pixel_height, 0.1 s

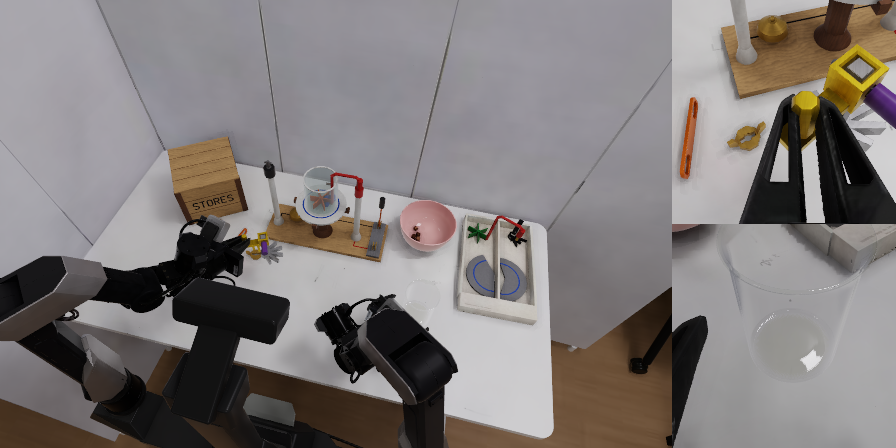R 159 875 391, 73 29 62, 64 0 -77, 97. L -205 779 525, 48 38 79, 86 -1 -52, 12. Camera 965, 0 81 59, 100 0 0

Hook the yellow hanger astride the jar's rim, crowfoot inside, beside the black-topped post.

R403314097500497500501 L244212248503515499488
